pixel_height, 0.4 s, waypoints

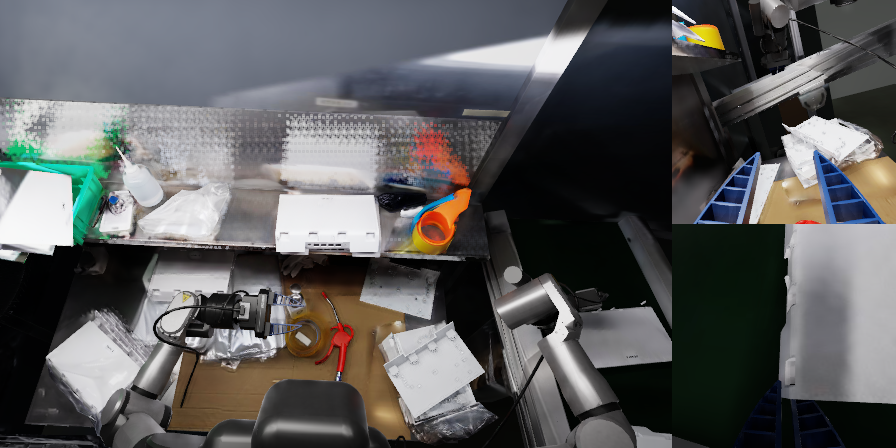R 571 989 305, 63 76 14, 16 5 -99, 7. L -69 1010 306, 99 -11 -9, -7 20 -98, 44. Camera 1269, 2 87 49, 100 -2 0

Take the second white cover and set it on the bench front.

R559316281499501500493 L298316259500500500501
